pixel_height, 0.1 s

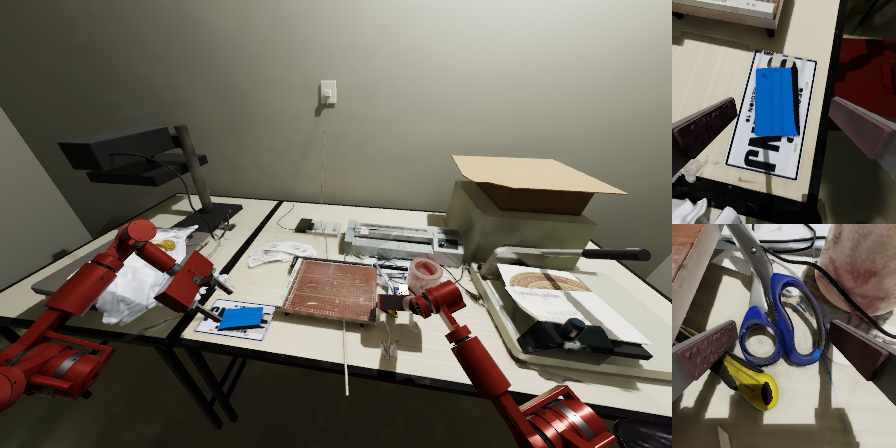R 217 663 540, 7 75 66, 99 -1 -10, 93. L -350 582 465, 52 85 3, 6 0 -100, 94. Base. Camera 679, 0 53 85, 100 0 0

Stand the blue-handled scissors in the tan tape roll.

R398301016500500500494 L223304097500500500500 B500500500
